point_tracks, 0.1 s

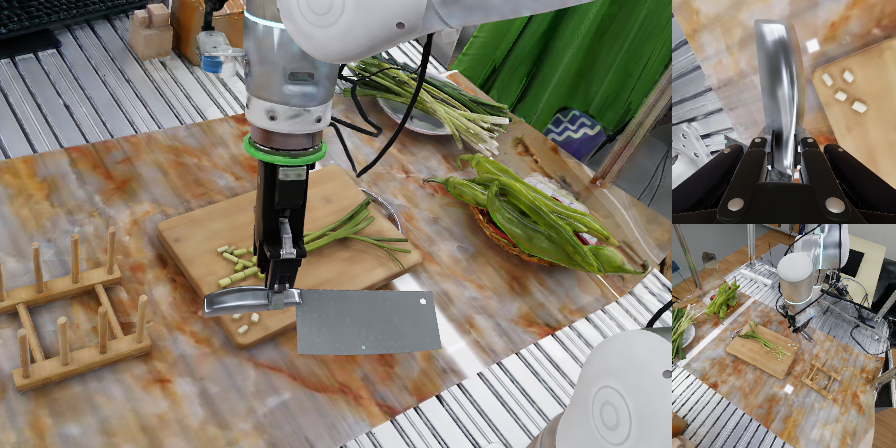R -75 86 848, -10 88 46, -25 -47 85, 13. Camera 793, 24 -67 -70
0: (280.7, 206.8, 0.792)
1: (276.3, 303.7, 0.833)
2: (271.6, 288.1, 0.862)

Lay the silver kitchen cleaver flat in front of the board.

0: (293.6, 228.5, 0.816)
1: (289.7, 323.1, 0.852)
2: (284.3, 315.0, 0.869)
